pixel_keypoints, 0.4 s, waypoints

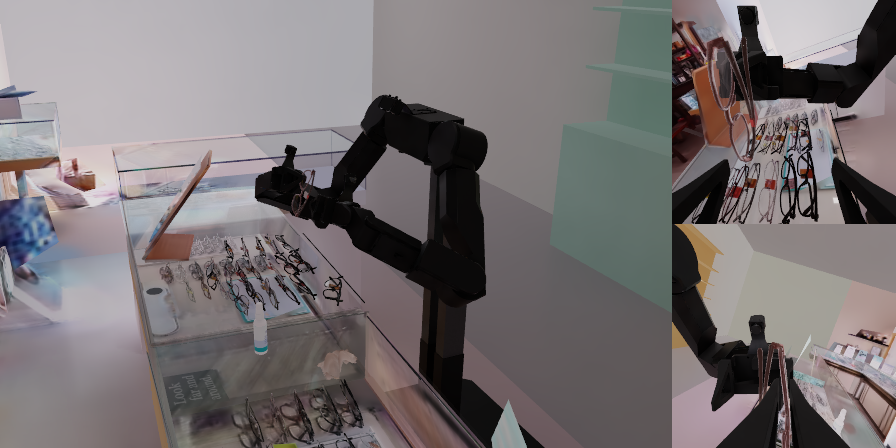R -93 -124 1871, 54 -3 -84, -84 -16 -52, 8. L -29 -45 1837, -50 -20 84, 83 17 53, 80. Base. Camera 1010, 0 -94 -34

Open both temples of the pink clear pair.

R446439498470433497464431500 L510483505504476506470465504
